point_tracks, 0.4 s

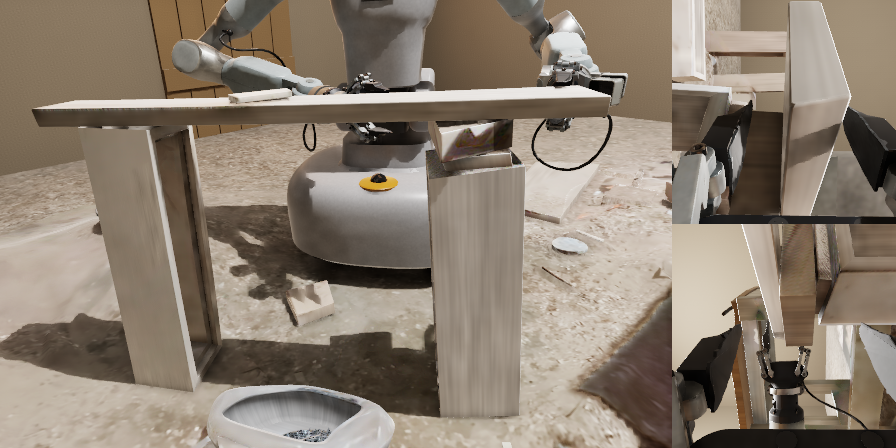R 95 -208 866, 53 27 -80, 12 91 39, 75. L 326 -178 689, -48 35 -80, -4 -92 -38, 56. Camera 643, -5 -91 -40
0: (350.9, 106.6, 0.962)
1: (385.1, 85.0, 0.848)
2: (389.3, 136.6, 0.885)
10: (565.5, 92.3, 0.785)
11: (561.8, 75.7, 0.674)
12: (554.6, 128.9, 0.703)

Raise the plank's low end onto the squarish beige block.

0: (350.8, 106.6, 0.962)
1: (385.1, 84.9, 0.847)
2: (389.2, 136.8, 0.885)
10: (565.3, 90.5, 0.784)
11: (561.6, 72.1, 0.673)
12: (554.3, 126.8, 0.702)
